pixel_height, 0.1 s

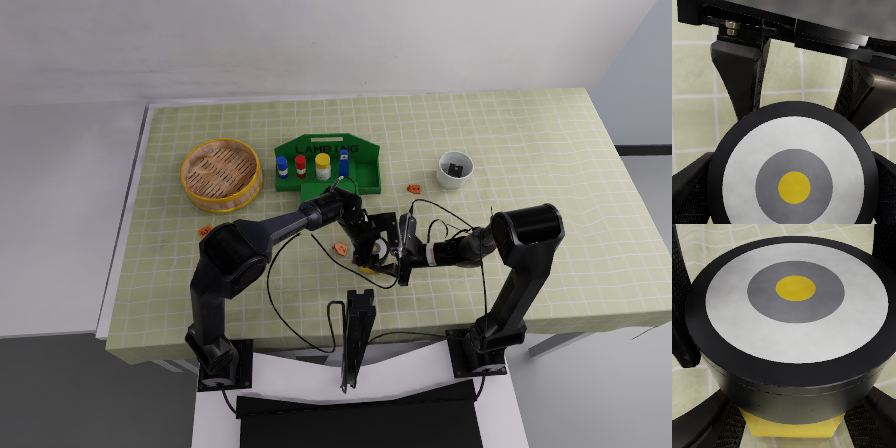R 110 945 421, -86 50 14, 17 1 99, 50. L 93 902 425, 36 93 -4, 2 -5 -100, 76. Camera 991, 0 88 48, 100 0 0

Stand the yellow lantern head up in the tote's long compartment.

R379259046500500500459 L374250088500517500459
